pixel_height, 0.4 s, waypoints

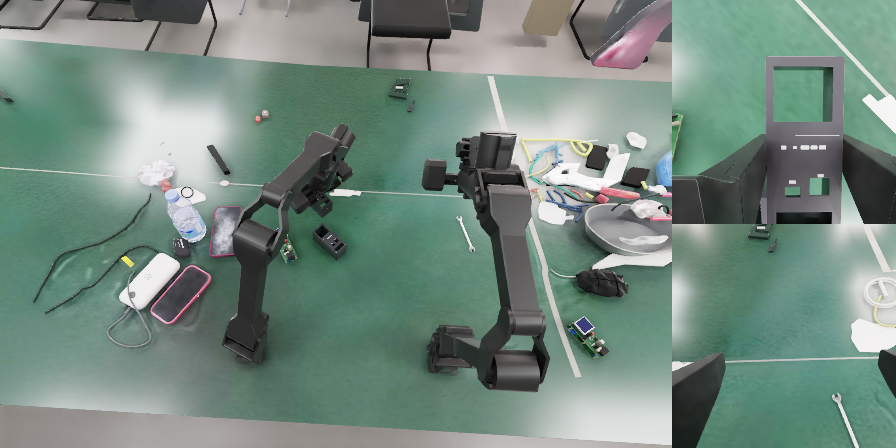R 281 635 499, 5 63 78, 100 0 -6, 86. L -48 823 556, -17 97 19, 75 0 66, 37. Camera 921, 1 87 49, 100 -1 0

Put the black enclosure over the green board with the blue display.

R460170286500500500500 L282234092499531498494
